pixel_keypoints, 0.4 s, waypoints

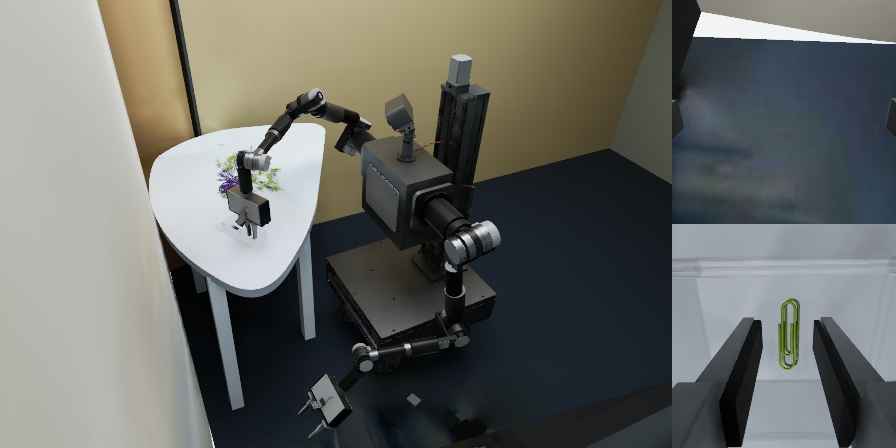R -284 34 1740, 0 79 61, -79 -38 49, 20. L -97 670 1725, -66 73 18, -43 -57 70, 82. Base. Head -31 33. Camera 1114, 0 -79 -61

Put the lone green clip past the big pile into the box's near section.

R410453483419502481409494484 L495761500 B500500500
